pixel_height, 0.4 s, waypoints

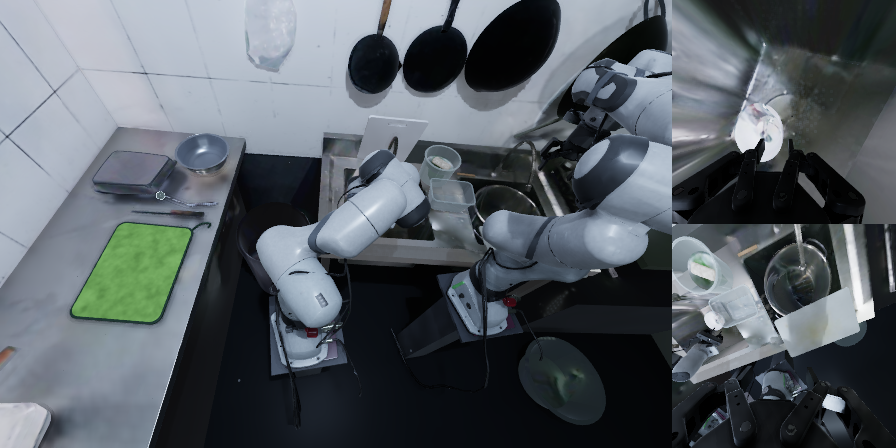R 754 607 635, -7 98 -16, 90 0 -43, 85. L 267 1137 767, 6 93 36, 36 31 -88, 43. Camera 1274, 7 83 55, 100 -8 0

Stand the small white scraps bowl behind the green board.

R553174667500500500499 L368228055495488510499
